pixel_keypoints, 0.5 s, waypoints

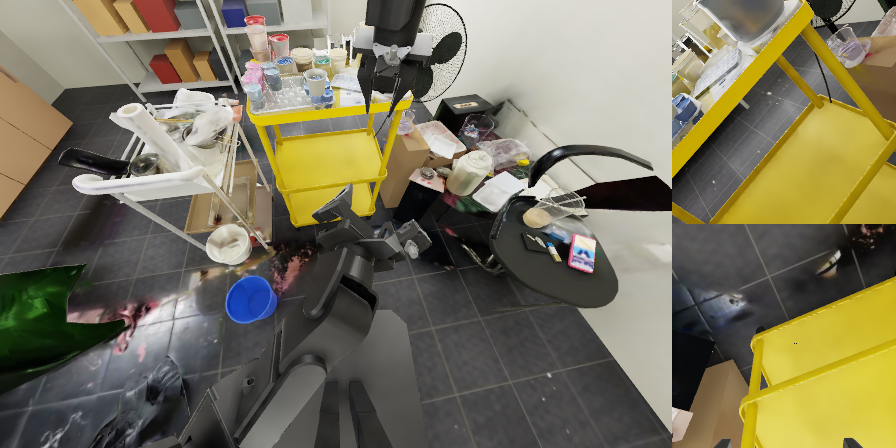R 77 -205 343, -1 48 88, -97 -20 10, 35. L 54 -24 329, 31 -75 59, 71 59 38, 99. Base. Camera 408, 0 -48 -88

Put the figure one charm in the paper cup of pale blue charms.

R563179500 L513574500 B526503500
